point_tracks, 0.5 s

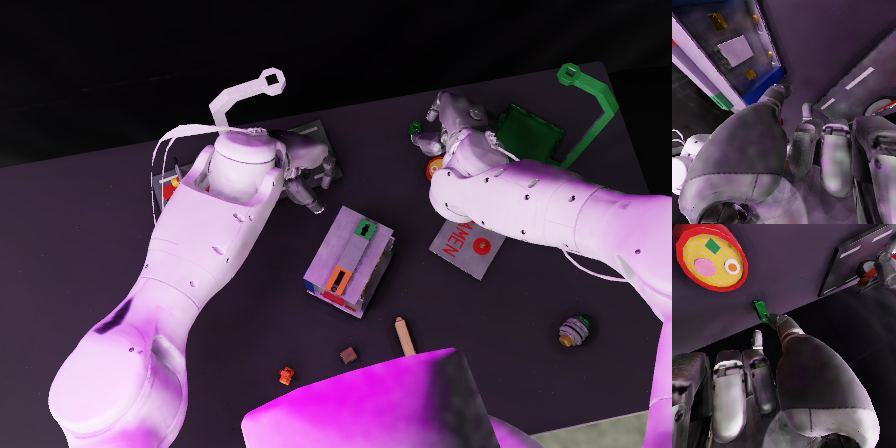R 148 -161 1096, -31 1 95, -62 76 -20, 23, tips -48 -78 199, -46 -109 198, -28 -77 98, -6 -78 91, 12 -85 82. L -23 -47 1063, 24 54 81, 13 -84 53, 30, tips -47 78 196, -47 116 196, -26 79 99, -6 81 93, 13 87 83. Camera 1059, 0 -30 -96
0: (460.7, 114.4, 0.982)
1: (433.2, 116.8, 1.100)
2: (417.6, 135.8, 1.092)
3: (-0.048, -0.078, 0.199)
4: (-0.046, -0.109, 0.198)
5: (-0.028, -0.077, 0.098)
6: (-0.006, -0.078, 0.091)
7: (0.012, -0.085, 0.082)
10: (301.1, 147.4, 0.966)
11: (324.1, 182.4, 1.076)
12: (319.7, 207.8, 1.050)
13: (-0.047, 0.078, 0.196)
14: (-0.047, 0.116, 0.196)
15: (-0.026, 0.079, 0.099)
16: (-0.006, 0.081, 0.093)
17: (0.013, 0.087, 0.083)

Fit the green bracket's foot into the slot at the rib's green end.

0: (449.5, 116.9, 1.016)
1: (423.9, 119.2, 1.135)
2: (409.4, 137.6, 1.126)
4: (-0.046, -0.110, 0.198)
10: (301.0, 147.4, 0.966)
11: (324.0, 182.5, 1.076)
12: (319.7, 207.5, 1.050)
14: (-0.047, 0.117, 0.196)
